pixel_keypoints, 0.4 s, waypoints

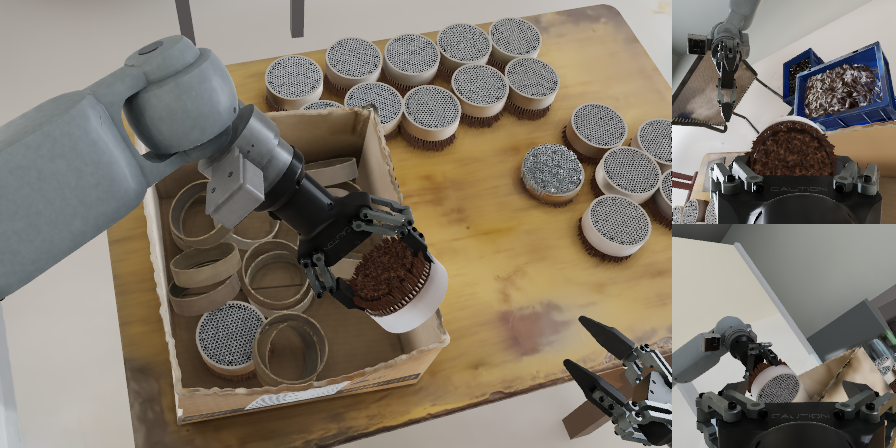R 232 111 673, -76 -63 19, 44 -28 85, 101. L 69 66 703, 69 58 43, -72 61 33, 81. Camera 870, 6 -51 -86

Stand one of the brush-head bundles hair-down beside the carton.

R833775498733703464726624482 L514510484597638437635570457
